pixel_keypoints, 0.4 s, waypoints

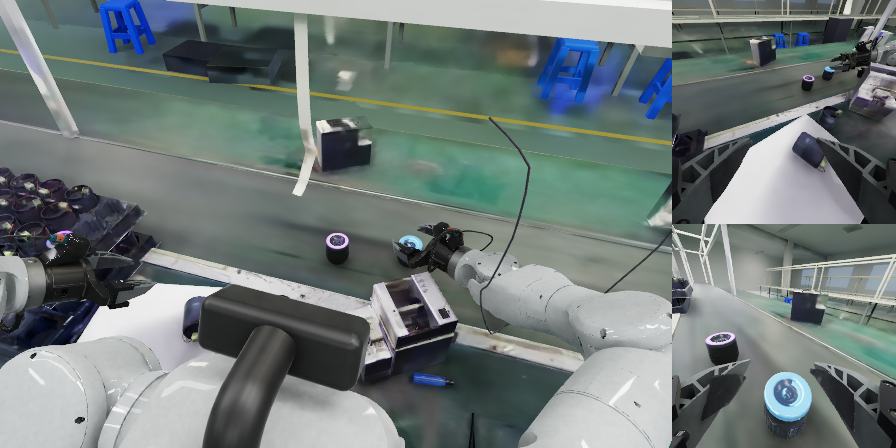R 177 32 971, -54 -35 77, 82 -43 38, 78. L -363 91 736, 54 2 84, 76 43 -49, 79. Camera 774, 0 -73 -68

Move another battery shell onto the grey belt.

R620520481566541480589500494 L231584500318595498289554502
